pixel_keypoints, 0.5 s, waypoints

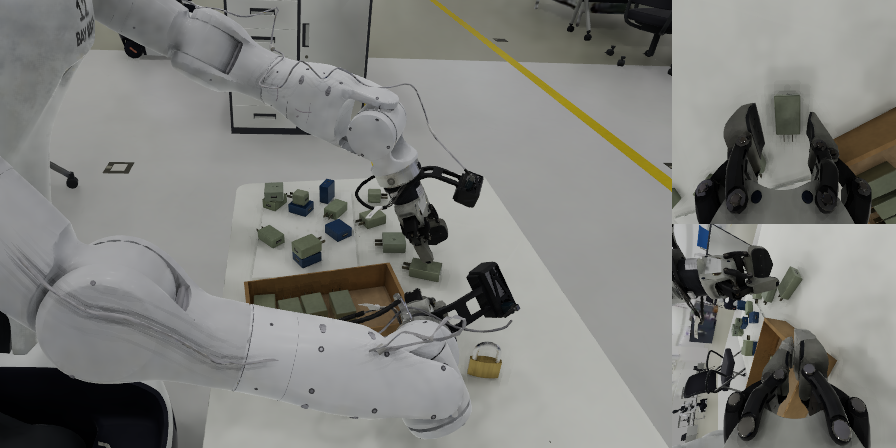R 133 123 789, 18 -18 97, 44 90 8, 0. L 169 45 936, 42 82 38, -32 52 -79, 54. Camera 612, 0 -83 -55

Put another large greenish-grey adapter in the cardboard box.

R583674504581621504587638504 L567478520588570535592550506
